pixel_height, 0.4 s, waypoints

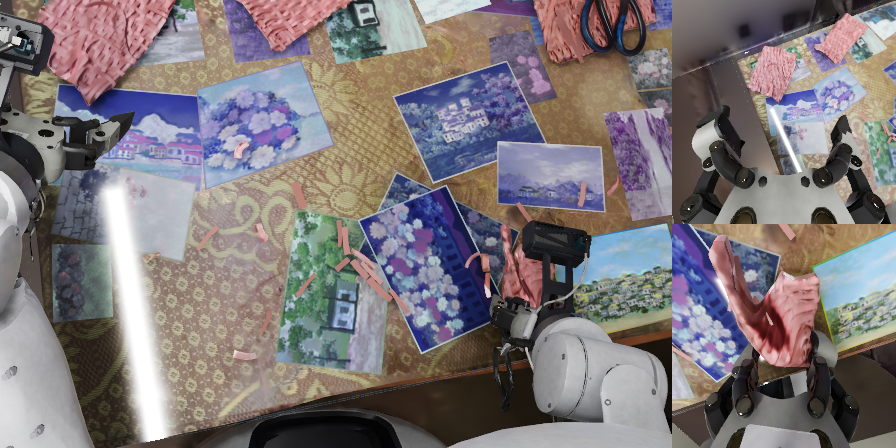R 380 846 114, 11 91 41, 99 -5 -16, 64. L -155 676 283, 16 61 77, 98 -1 -20, 121. Camera 864, 16 96 24, 99 -17 0

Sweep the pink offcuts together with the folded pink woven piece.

R481308019500463500494
